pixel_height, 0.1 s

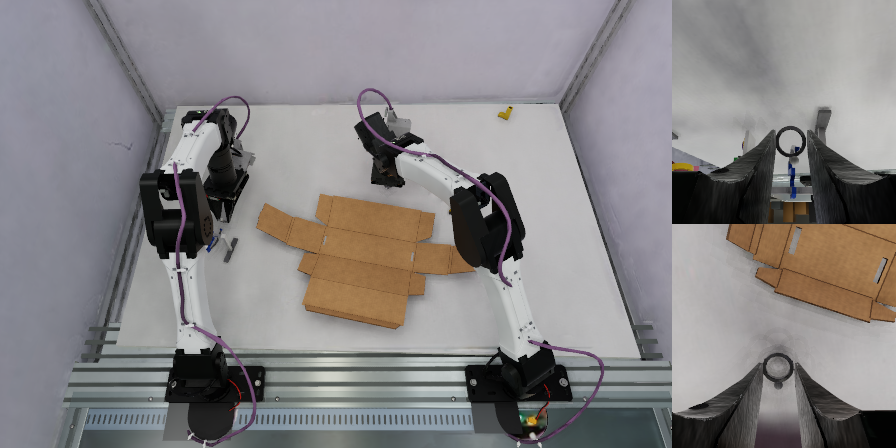R 97 910 648, 13 82 56, 98 -1 -21, 23. L -302 899 549, -5 99 -15, 96 1 -27, 23. Camera 946, -3 87 50, 100 4 0

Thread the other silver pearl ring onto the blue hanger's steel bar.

R388179040501499501477 L225215048500500500477
